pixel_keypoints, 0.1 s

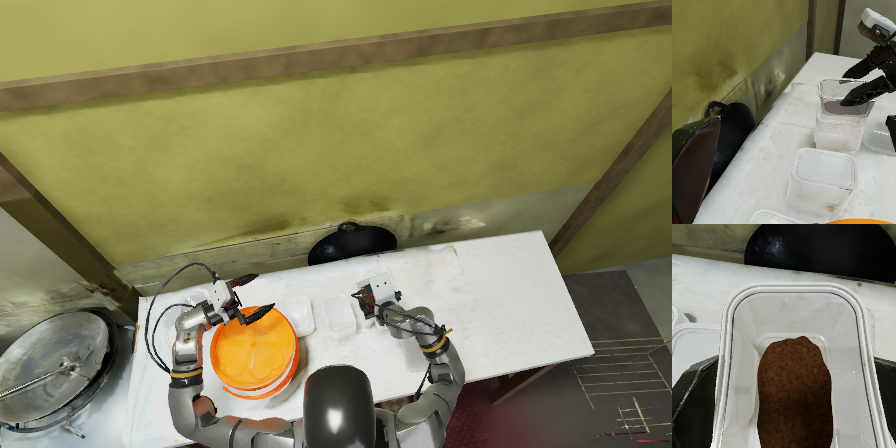R 97 185 1068, -26 -22 94, 93 -30 19, 70. L -171 156 938, 85 -38 37, 52 71 -48, 81. Camera 1187, -2 -57 -82

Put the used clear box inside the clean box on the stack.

R563629510531609510559594509 L378635500437628498417573502
